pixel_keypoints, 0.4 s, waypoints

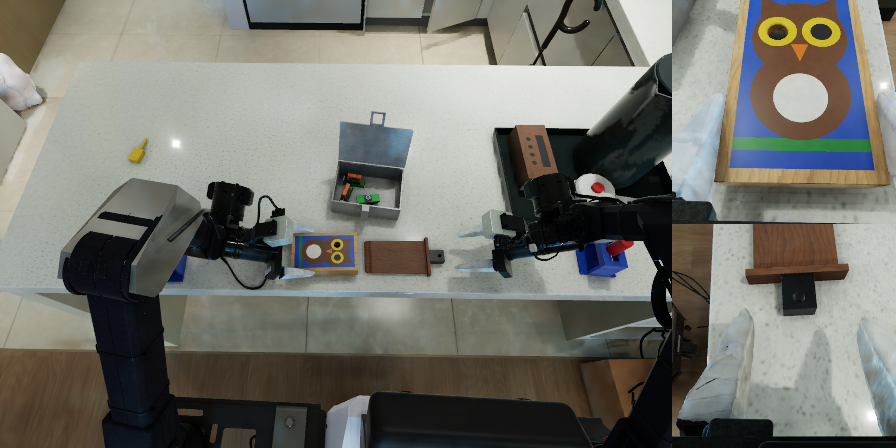R 231 49 696, -82 21 54, 6 -90 44, 55. L -53 52 709, 90 18 40, 1 90 -43, 76. Camera 691, 0 -43 -90

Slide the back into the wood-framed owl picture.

R668525541605575533601516534 L410527499472564514472522490
